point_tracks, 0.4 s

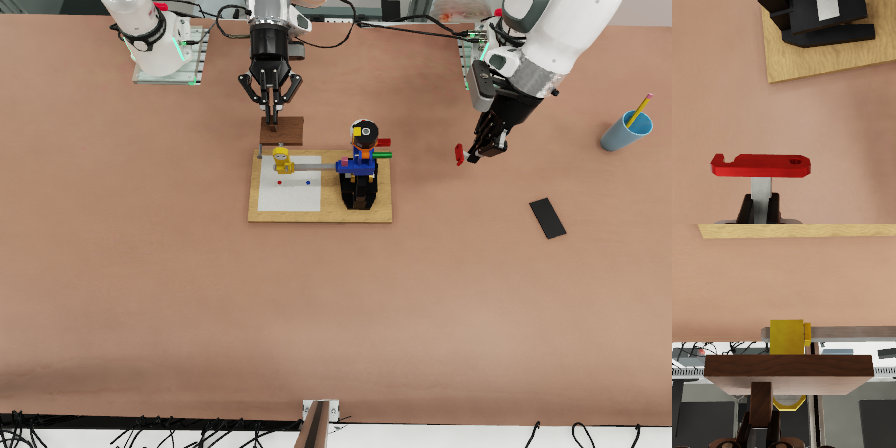R -134 -222 758, 0 98 19, 100 1 -2, 12. L 298 -148 785, -25 58 78, 11 -78 62, 12. Camera 936, 0 -32 -95
0: (270.0, 56.7, 0.736)
1: (264.3, 118.1, 0.759)
2: (279.5, 118.0, 0.758)
10: (508.2, 110.1, 0.692)
11: (472.8, 150.8, 0.795)
12: (474.6, 160.5, 0.776)

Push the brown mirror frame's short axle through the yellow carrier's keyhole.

0: (270.0, 56.8, 0.736)
1: (267.1, 118.1, 0.758)
2: (276.8, 118.1, 0.758)
10: (509.5, 102.7, 0.683)
11: (472.9, 147.1, 0.780)
12: (471.2, 151.8, 0.767)
